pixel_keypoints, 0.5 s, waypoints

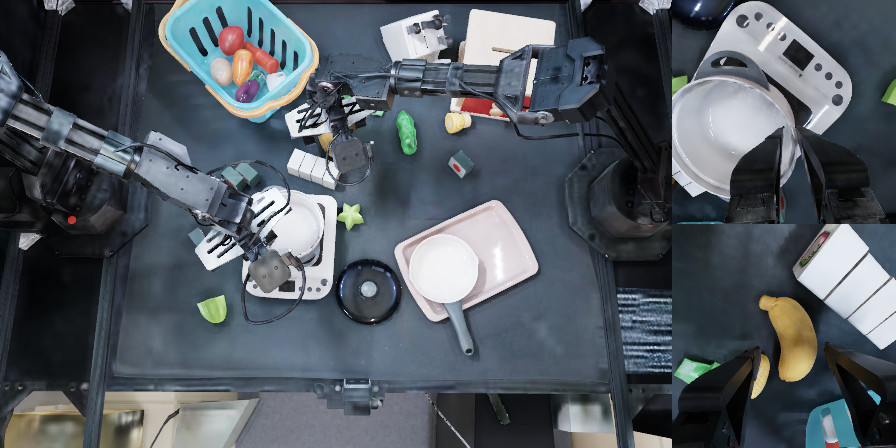R -9 -161 1053, -1 26 96, -95 31 -9, 55. L -117 36 944, 22 33 92, -78 62 -4, 8. Camera 1000, -1 -27 -96

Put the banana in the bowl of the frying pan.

R496328513506369510488377514 L394490479410543481433515482
